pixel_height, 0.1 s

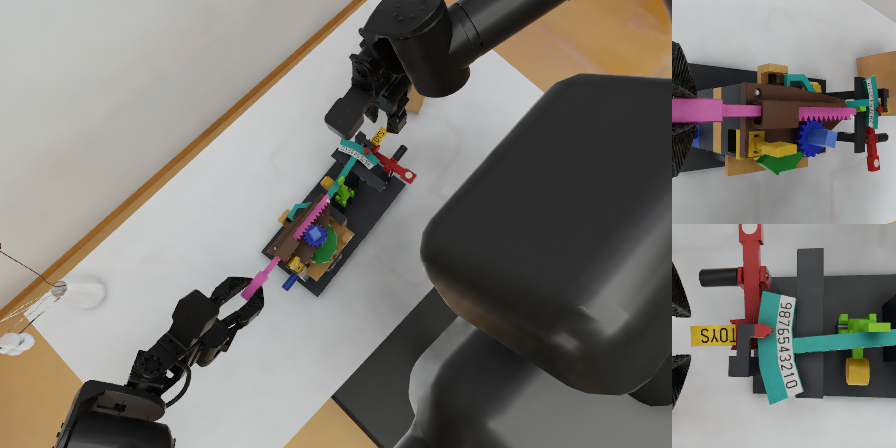R 90 858 376, 9 100 -3, -79 9 61, 28. L -147 838 55, 44 70 56, 78 0 -62, 18. Camera 1049, 0 98 20, 100 0 0

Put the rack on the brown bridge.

R382123191500500500501 L261279220503502498483
